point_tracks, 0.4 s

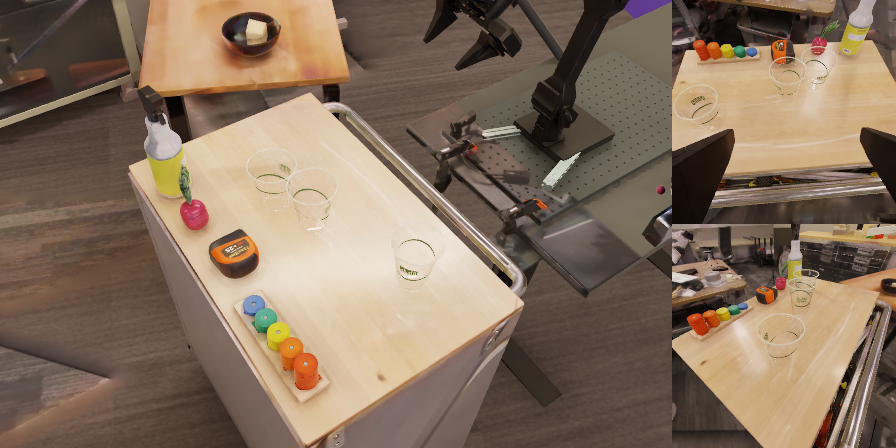R 185 -294 1053, -67 70 24, -50 -67 56, 86. Camera 920, 0 -65 -76
0: (497.1, -5.8, 1.024)
1: (464.3, 66.7, 1.024)
2: (427.1, 34.8, 1.083)

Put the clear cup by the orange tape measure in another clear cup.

0: (480.0, 5.8, 1.017)
1: (447.9, 79.5, 1.018)
2: (410.6, 46.3, 1.075)
